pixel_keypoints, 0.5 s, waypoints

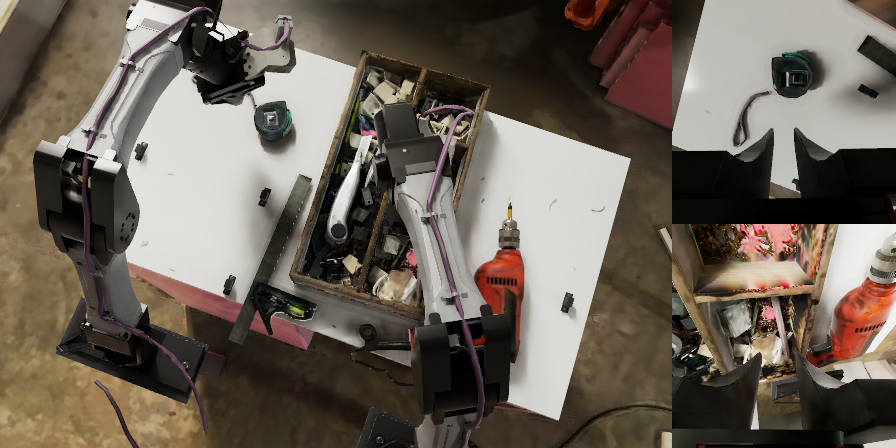R 124 22 1029, 24 23 94, 94 20 -29, 36. L -155 -206 1073, 46 15 87, 14 96 -24, 21. Camera 1112, 0 -23 -97

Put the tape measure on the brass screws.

R574495507572520505604529505 L353265500404321501401289499
